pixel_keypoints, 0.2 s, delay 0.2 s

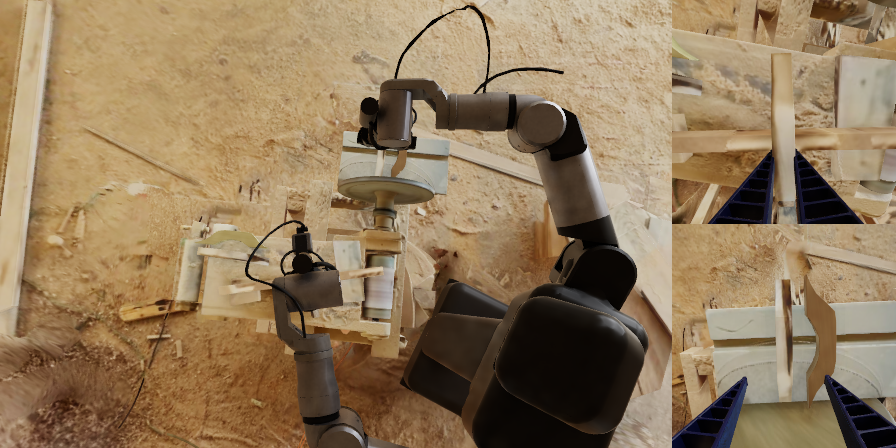R 123 -200 1175, 2 -1 100, 99 11 -2, 75. L -61 132 1094, -3 -1 100, 99 -12 3, 20. Camera 1172, 0 -16 -99

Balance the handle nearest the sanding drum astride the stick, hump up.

R552371500528381500567387500 L473593508479580507471582507
